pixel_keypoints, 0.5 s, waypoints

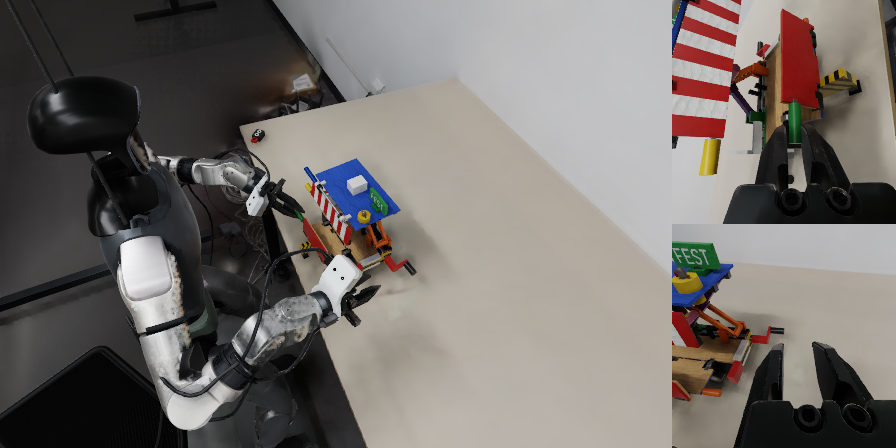R 61 107 732, 77 -25 59, 60 61 -52, 22. L -86 -23 938, 84 53 14, -53 73 44, 9. Camera 792, 0 -64 -77

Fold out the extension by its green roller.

R481626501525576503542603499 L410452502450503503455494510
